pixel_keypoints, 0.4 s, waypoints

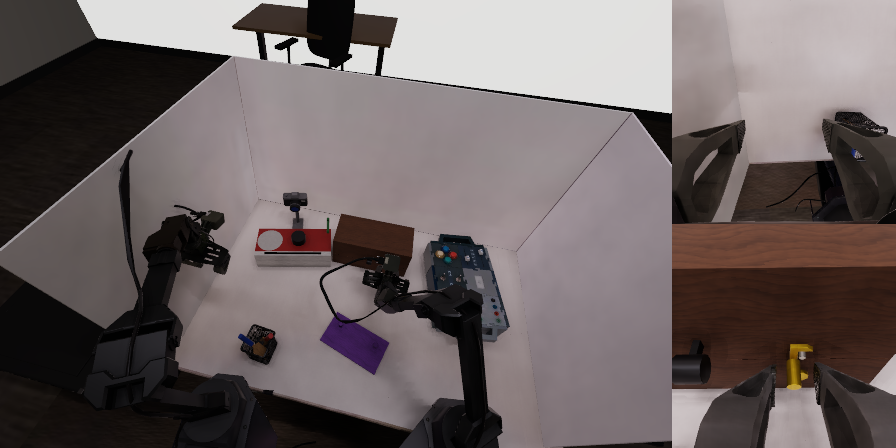R 182 161 1058, 19 -34 92, 97 20 -12, 26. L -351 124 826, -1 56 83, 96 23 -15, 69. Camera 987, 3 -63 -78

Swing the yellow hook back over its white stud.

R548596489542566491557571490 L361534500391571500363559500
